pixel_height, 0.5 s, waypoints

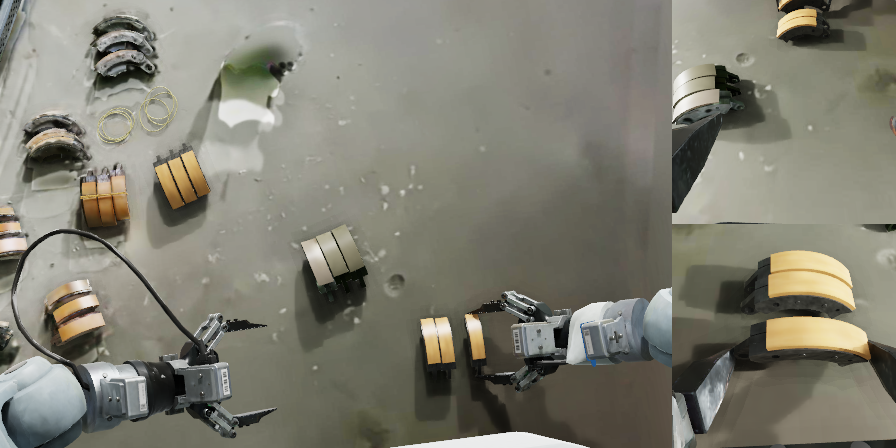R 189 1314 59, -74 68 -4, -13 -8 99, 83. L -81 1210 27, 80 58 16, 13 10 -99, 101. Camera 1331, 0 99 17, 100 0 0

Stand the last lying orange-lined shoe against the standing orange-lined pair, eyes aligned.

R468344015500500501484 L271367121500500500501
